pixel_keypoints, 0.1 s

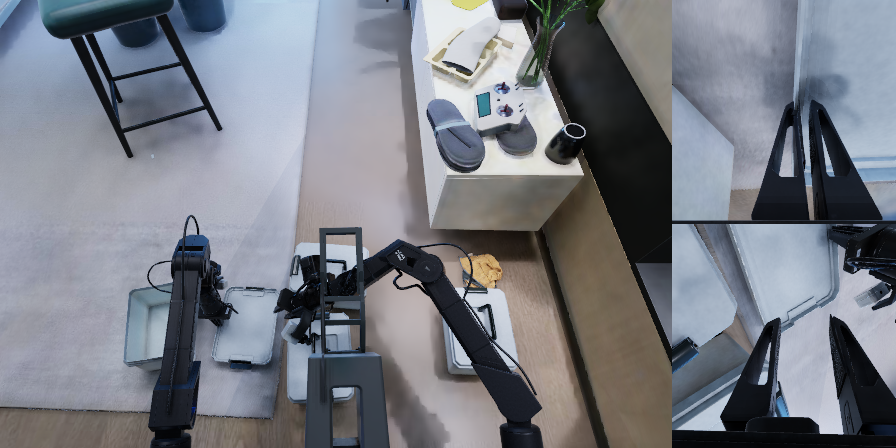R -144 242 1091, -62 42 66, -76 -54 -37, 31. L -366 309 1281, 5 69 72, 100 2 -9, 3. Camera 1291, -2 -53 -85

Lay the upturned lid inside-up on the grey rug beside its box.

R472615500455642501438627499 L375616505387648505383647504
